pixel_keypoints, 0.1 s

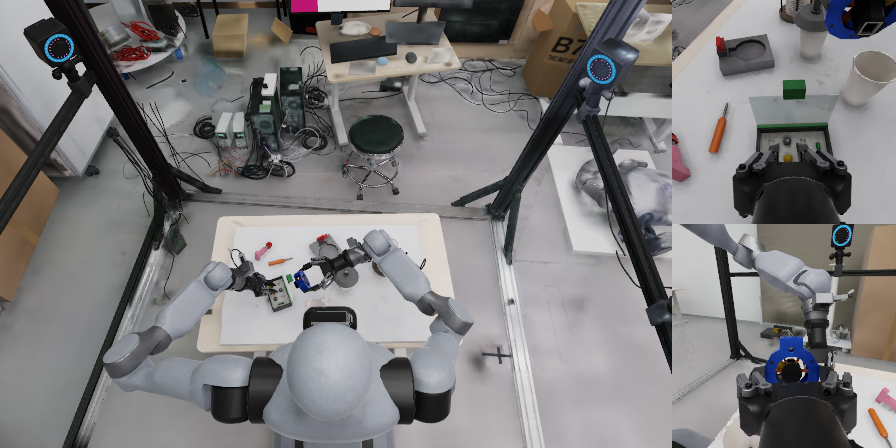R -118 200 1371, -89 44 5, -36 -79 50, 76. L -235 248 1515, 53 27 81, 36 78 -50, 26. Camera 1459, 0 -54 -84

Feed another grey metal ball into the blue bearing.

R497563500469596507464575493 L419589505442602506440590502
